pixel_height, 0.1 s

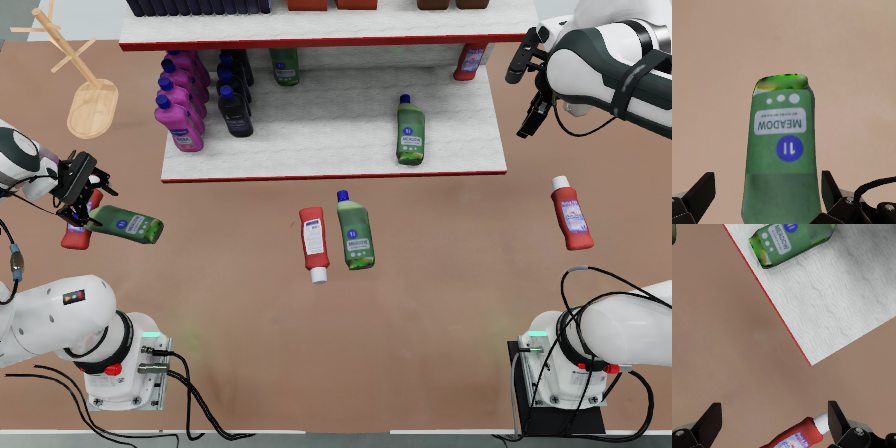R 415 734 527, 1 100 0, 49 0 87, 89. L -596 957 413, 34 93 -14, -22 -7 -97, 88. Camera 1044, 0 93 36, 100 0 0

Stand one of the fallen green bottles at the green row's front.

R528121311500500500499 L118218054498500500501
